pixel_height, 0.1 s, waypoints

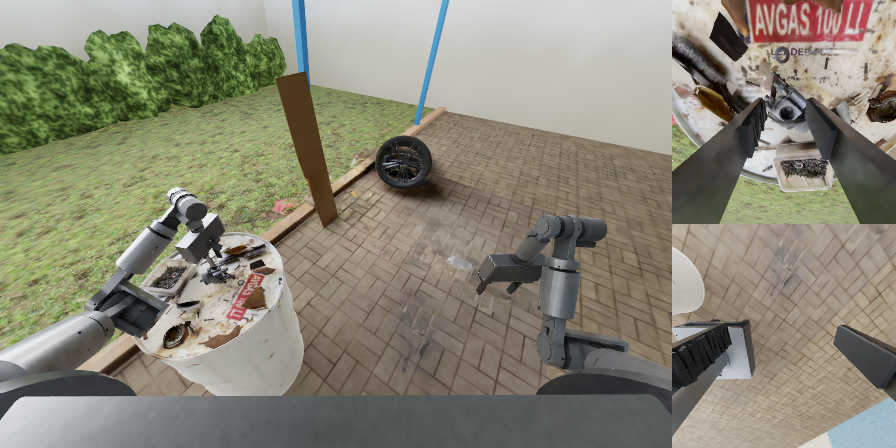R 541 696 411, 3 100 -1, 100 -3 0, 96. L -463 704 546, 0 100 0, -23 0 -97, 36. Base. Camera 850, 0 69 73, 100 0 0

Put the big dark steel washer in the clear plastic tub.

R495290154 L222262139499496501499
